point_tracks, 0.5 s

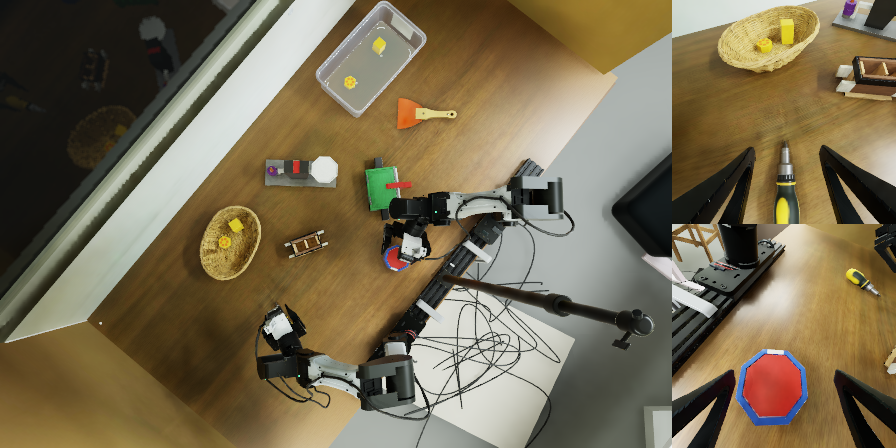R 180 91 1338, -35 76 54, -94 -32 -15, 92. L -168 257 1320, -39 -61 69, 87 -48 6, 61. Camera 1424, 0 -6 -100
0: (416.1, 223.7, 1.272)
1: (415.5, 261.2, 1.346)
2: (380.1, 249.3, 1.329)
10: (290.8, 346.8, 1.237)
11: (289.8, 306.6, 1.322)
12: (264.9, 320.6, 1.317)

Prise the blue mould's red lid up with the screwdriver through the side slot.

0: (416.0, 223.8, 1.272)
1: (415.5, 261.3, 1.346)
2: (379.9, 249.4, 1.329)
10: (290.4, 347.5, 1.254)
11: (288.0, 308.3, 1.341)
12: (262.8, 322.4, 1.330)
